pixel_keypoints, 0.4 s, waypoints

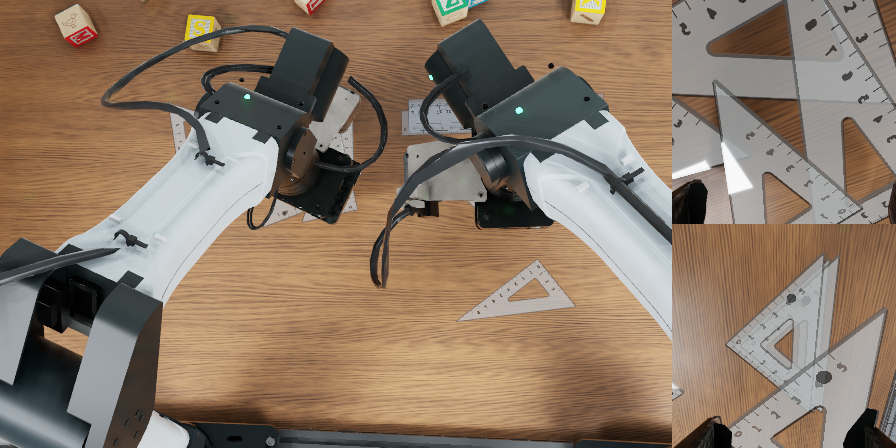R 166 -39 770, 14 10 99, -2 -99 10, 54. L -32 -47 850, 13 10 99, 89 42 -16, 72. Camera 851, -11 -13 -99

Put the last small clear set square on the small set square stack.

R679409501669493501666390501 L445421510502479507435432508
